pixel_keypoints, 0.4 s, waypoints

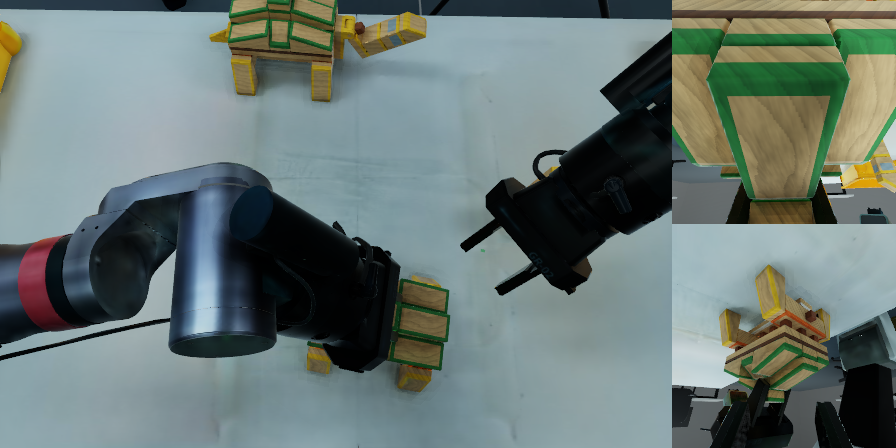R 167 41 450, -55 57 60, 56 79 -23, 47. L 58 103 469, 55 33 76, 18 -94 28, 31. Camera 623, 1 -29 -96

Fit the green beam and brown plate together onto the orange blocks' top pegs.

R757454500632517501675597499 L492606510553626499550652518
